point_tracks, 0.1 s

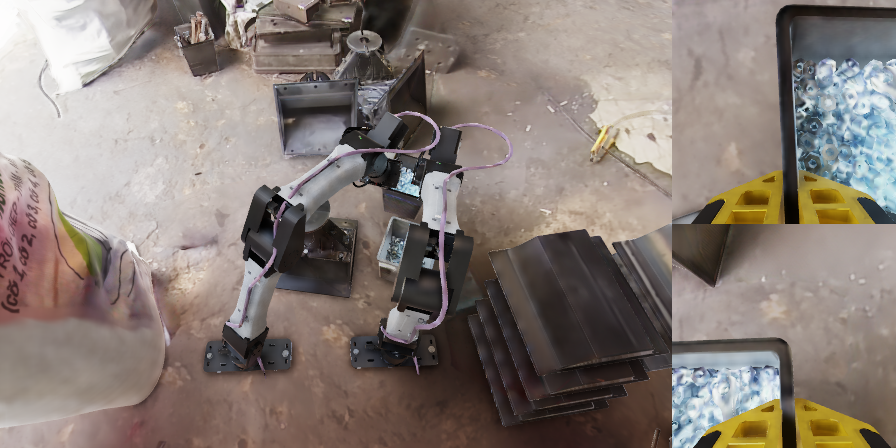R 245 -121 955, 19 -13 97, 93 35 -14, 4. L 126 -117 961, 30 10 95, 91 26 -32, 4. Camera 921, -1 -51 -86
0: (435.5, 176.6, 0.839)
1: (427.9, 174.7, 0.957)
2: (437.1, 177.9, 0.954)
10: (376.1, 166.8, 0.847)
11: (390.1, 179.2, 0.957)
12: (381.0, 177.1, 0.964)

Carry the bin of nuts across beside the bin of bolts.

0: (431.3, 183.0, 0.878)
1: (422.3, 181.4, 0.997)
2: (429.6, 183.7, 0.996)
10: (374.3, 174.7, 0.881)
11: (384.6, 185.1, 0.994)
12: (377.3, 183.6, 0.999)
